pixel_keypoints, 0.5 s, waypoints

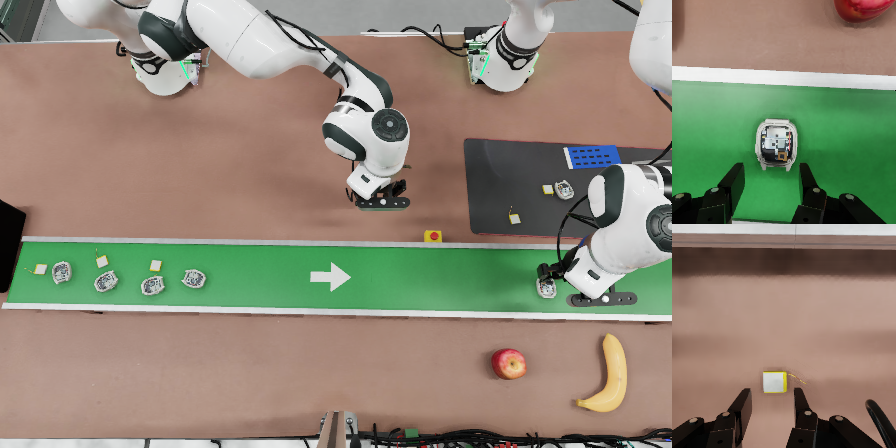R 108 -67 1077, 2 34 94, -100 2 1, 40. L 507 123 931, 3 33 94, -100 4 2, 50. Camera 1055, -2 -33 -94

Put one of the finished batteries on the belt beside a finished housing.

R544428486553458487527459487 L733500537694526531720523533
